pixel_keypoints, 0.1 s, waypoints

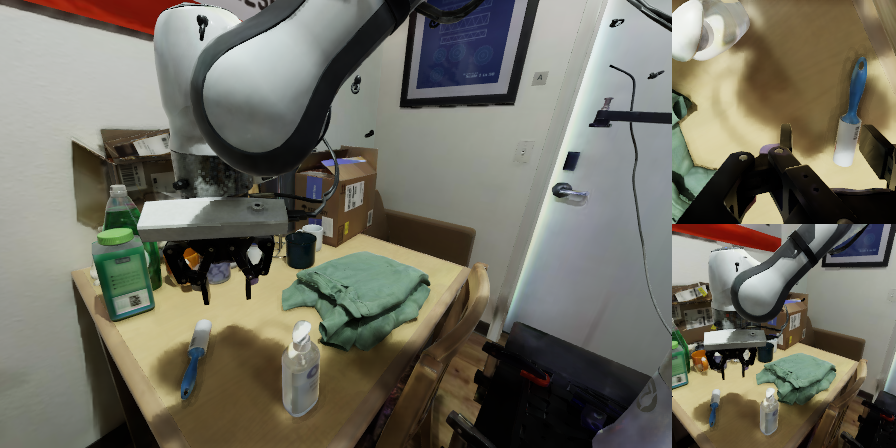R -166 107 400, -9 91 41, -95 5 -31, 52. Camera 424, 5 -94 -33

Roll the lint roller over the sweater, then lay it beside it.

R348559535382649530335660531
